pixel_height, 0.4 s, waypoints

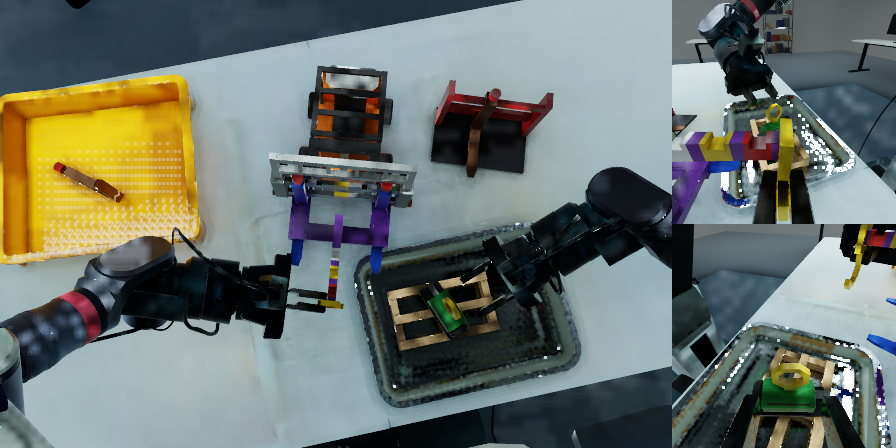R 221 875 76, -77 43 -47, -52 0 85, 47. L -27 831 58, 98 18 -11, -11 0 -99, 8. Camera 992, 0 98 21, 100 0 0

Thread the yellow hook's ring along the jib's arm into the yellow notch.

R479292118500500499501 L318299162500500500492
